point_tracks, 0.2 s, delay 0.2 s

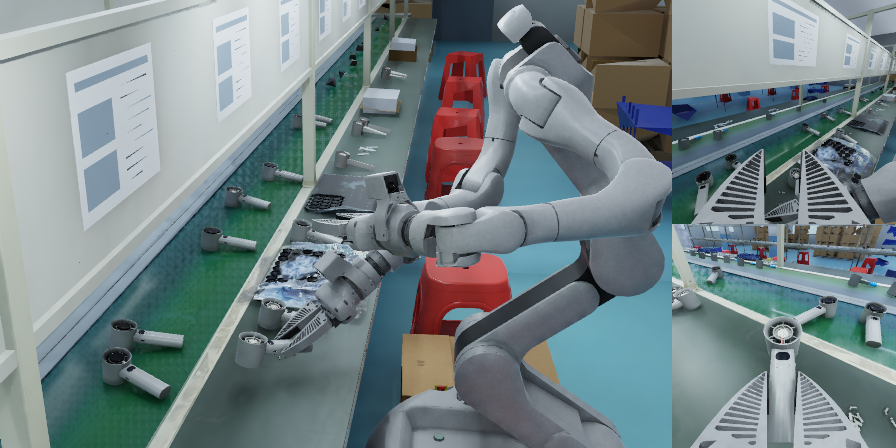R -104 247 1631, -74 65 -16, -47 -33 82, 35. L -11 -4 1488, -58 -6 82, 81 -20 56, 46. Camera 865, 0 -94 -34
0: (328.7, 306.2, 1.651)
1: (290.5, 351.7, 1.609)
2: (279.2, 339.5, 1.654)
10: (369.3, 226.1, 1.390)
11: (344.0, 218.5, 1.506)
12: (315.3, 225.5, 1.470)

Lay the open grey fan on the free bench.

0: (330.7, 324.3, 1.656)
1: (292.1, 369.4, 1.615)
2: (281.9, 358.2, 1.655)
10: (369.2, 226.1, 1.390)
11: (343.9, 218.5, 1.506)
12: (315.1, 225.5, 1.470)
